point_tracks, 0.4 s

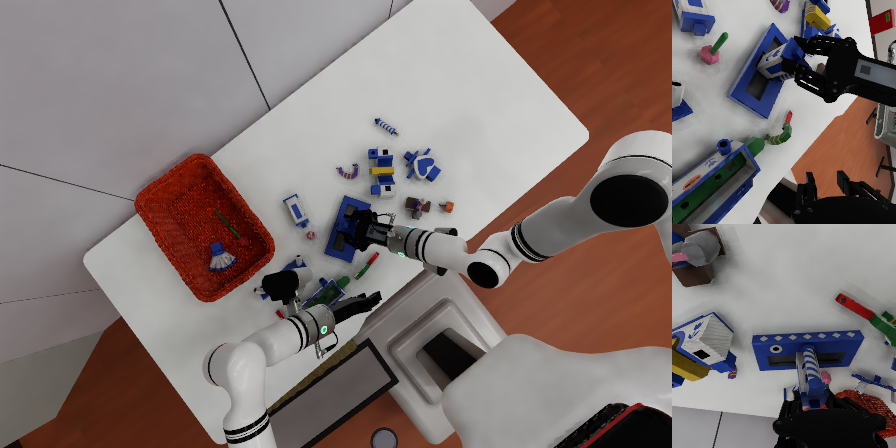R 25 4 747, -66 -17 73, -33 94 -8, 32. L 68 156 698, 65 -12 75, 71 -23 -66, 33. Camera 825, 0 -9 -100
0: (388.9, 236.4, 0.660)
1: (351.0, 215.1, 0.749)
2: (343.4, 236.8, 0.745)
10: (330.4, 316.9, 0.609)
11: (378.4, 296.9, 0.681)
12: (358.9, 299.1, 0.716)

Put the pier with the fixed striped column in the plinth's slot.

0: (385.0, 246.2, 0.658)
1: (345.4, 230.5, 0.747)
2: (342.5, 238.9, 0.745)
10: (330.4, 316.8, 0.609)
11: (378.5, 296.8, 0.681)
12: (358.8, 299.0, 0.716)
